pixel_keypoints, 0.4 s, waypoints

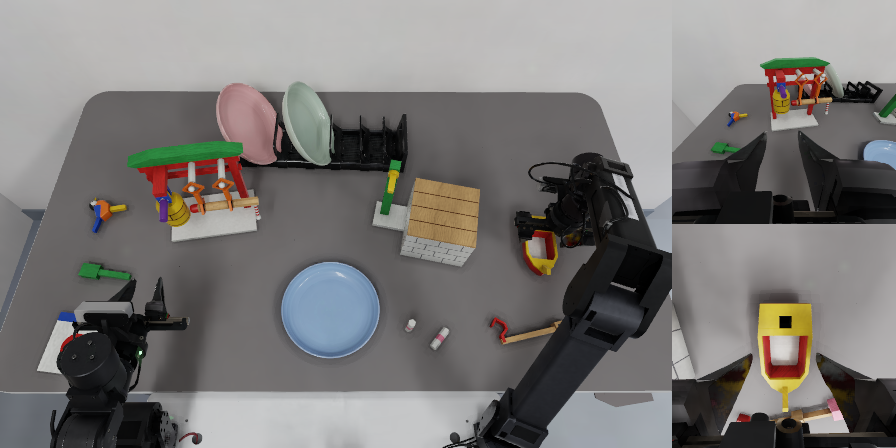R 443 39 923, -1 46 89, 99 10 -5, 85. L -317 102 719, -1 -69 72, 100 -1 1, 40. Camera 880, 1 -45 -89

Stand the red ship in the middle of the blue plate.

R726494524676528522727536521 L287688500328591500296591500
